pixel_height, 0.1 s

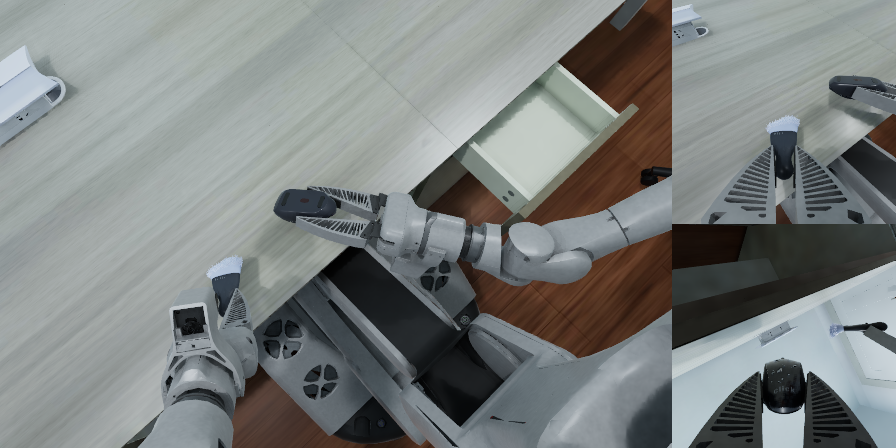R -40 738 234, -97 0 23, -21 -45 -87, 58. L -161 717 86, -10 83 55, 99 2 15, 24. Camera 816, 0 96 27, 100 0 0

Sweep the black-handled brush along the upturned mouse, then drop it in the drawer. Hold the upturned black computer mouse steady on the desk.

R317209068519502497460 L238299102493509499476
